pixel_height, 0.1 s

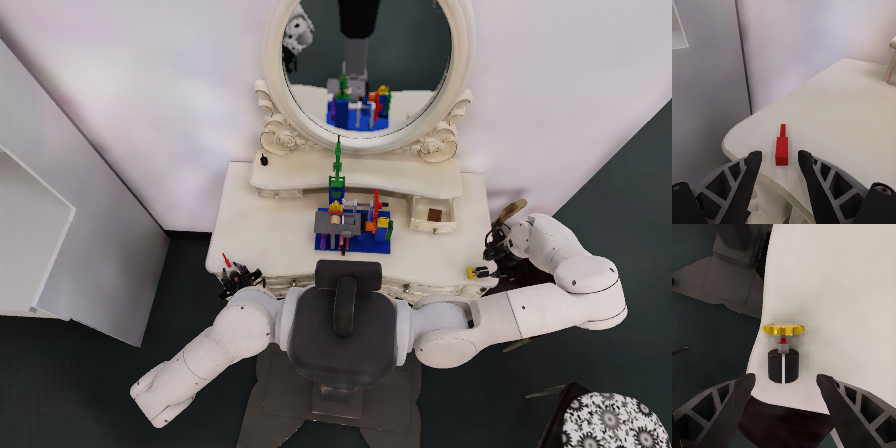R 499 1167 468, -14 99 3, -18 -5 98, 55. L -340 1221 478, -50 40 77, 83 -2 55, 32. Camera 1242, 1 88 47, 100 -1 0

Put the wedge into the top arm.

R491266074500500500501 L230268018500500500499
